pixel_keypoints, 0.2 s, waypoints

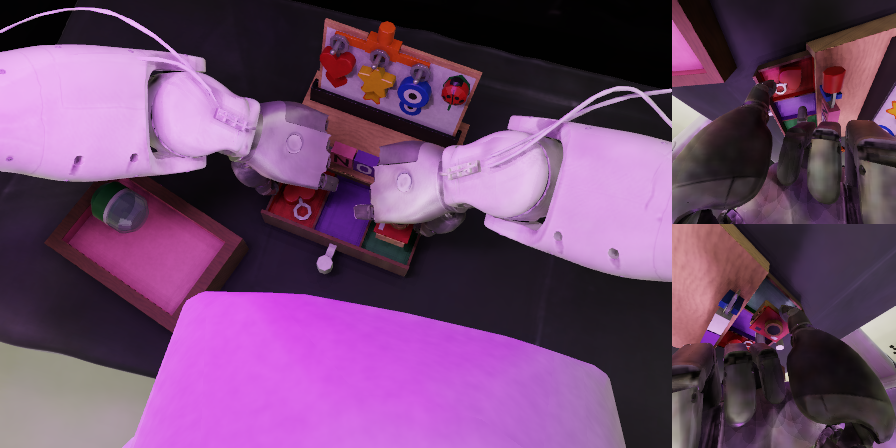R 82 -11 740, 7 14 99, 92 37 -11, 41, tips -52 -70 200, -49 -123 200, -26 -77 97, -6 -78 92, 12 -86 82. L -51 -57 754, -2 10 99, 99 -14 3, 51, tips -52 67 197, -50 130 198, -27 81 95, -5 83 90, 13 89 80. Camera 794, 0 -28 -96

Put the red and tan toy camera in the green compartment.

R568465509557485505571494511t500500500i500500500 L455405500490429500431440500t500500500i500499500m500500500
